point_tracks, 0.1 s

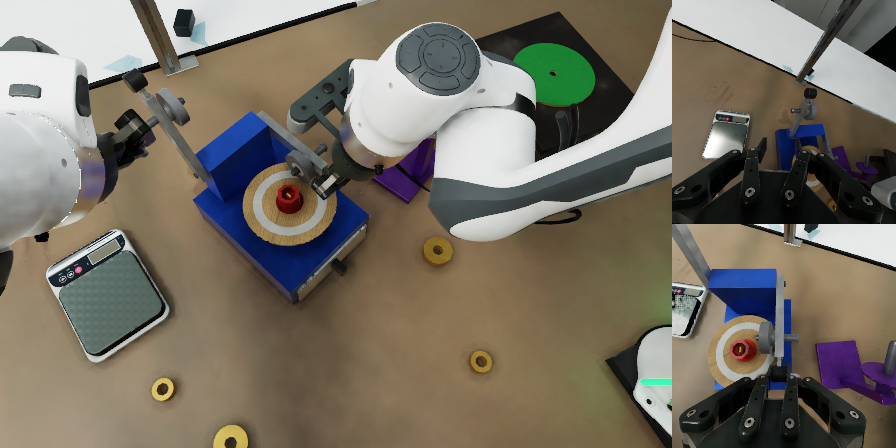R 1 -70 726, -24 19 95, 69 -66 31, 23. L -249 -69 543, -9 -15 98, 75 -66 -3, 50. Camera 788, 0 -43 -90
0: (359.0, 153.5, 0.612)
1: (327.1, 188.0, 0.719)
2: (346.2, 170.7, 0.733)
10: (74.8, 168.1, 0.425)
11: (144.5, 144.2, 0.541)
12: (100.2, 184.6, 0.544)

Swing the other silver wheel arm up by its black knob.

0: (360.3, 142.6, 0.588)
1: (331.2, 173.5, 0.699)
2: (340.4, 165.2, 0.705)
10: (68.5, 165.1, 0.430)
11: (143.6, 153.7, 0.548)
12: (112.5, 181.6, 0.552)
